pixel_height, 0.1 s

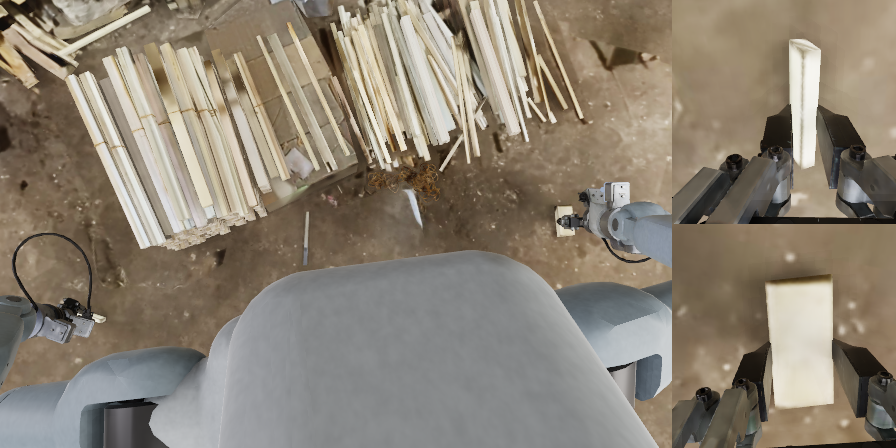R 621 1187 193, 0 98 18, 100 0 2, 39. L -648 1192 -57, 0 100 0, -32 0 -95, 15. Camera 1206, 0 99 15, 100 0 0

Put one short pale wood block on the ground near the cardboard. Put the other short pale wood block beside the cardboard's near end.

R567221030500500500461 L088316025500500499485
